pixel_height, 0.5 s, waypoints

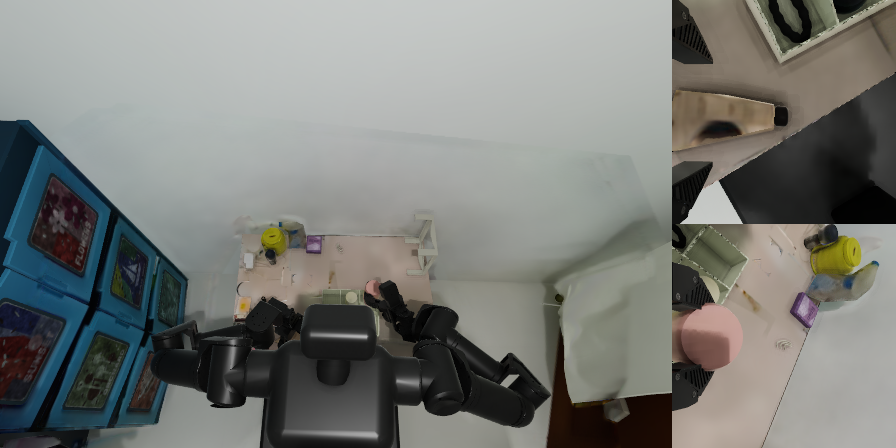R 157 1277 406, -34 71 62, 87 -1 49, 43. L -127 1413 268, 10 99 -6, -50 -1 -87, 89. Camera 1464, 2 88 47, 100 -2 0

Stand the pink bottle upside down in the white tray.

R372293164499500500457 L295337051500500500501
